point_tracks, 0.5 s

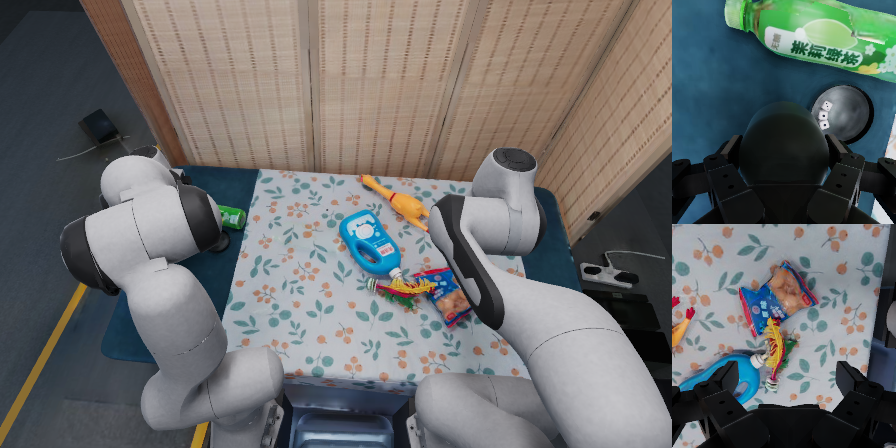R 289 69 912, -1 54 84, -6 84 -54, 85. L -468 11 1196, -2 54 84, 100 2 1, 70. Camera 1112, 1 -54 -84
0: (474.7, 226.1, 0.811)
1: (456.3, 234.4, 0.940)
2: (461.2, 273.6, 0.883)
10: (171.7, 204.8, 1.096)
11: (199.4, 227.8, 1.197)
12: (170.1, 227.3, 1.196)

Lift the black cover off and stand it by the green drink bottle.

10: (164.4, 203.7, 1.111)
11: (186.5, 226.5, 1.211)
12: (170.5, 226.1, 1.211)
